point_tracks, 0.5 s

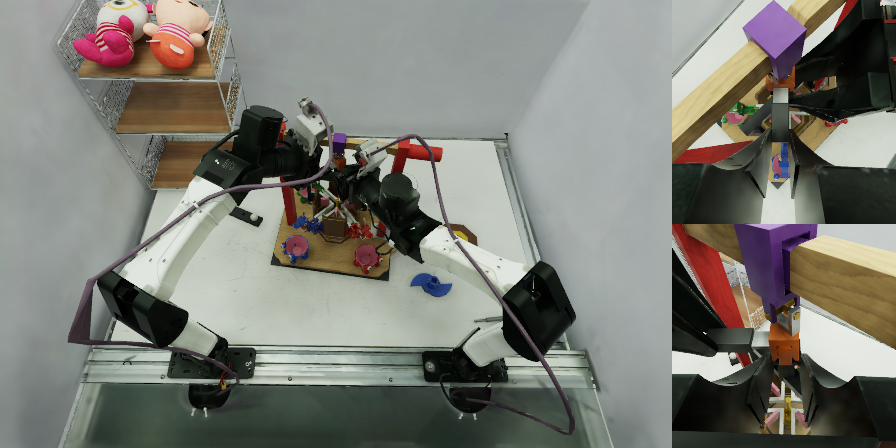R 9 -122 850, -61 -68 41, 80 -51 33, 26. L -42 -115 798, 68 -18 71, 60 69 -40, 17. Camera 953, 3 -51 -86
0: (373.5, 205.8, 0.801)
1: (332.0, 176.0, 0.843)
2: (347.6, 166.9, 0.858)
10: (272.5, 175.9, 0.712)
11: (321.7, 176.6, 0.791)
12: (311.8, 165.7, 0.805)

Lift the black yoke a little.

0: (373.5, 204.2, 0.797)
1: (336.3, 170.5, 0.839)
2: (343.2, 166.5, 0.846)
10: (277.0, 173.2, 0.715)
11: (323.3, 171.7, 0.797)
12: (317.9, 165.8, 0.805)
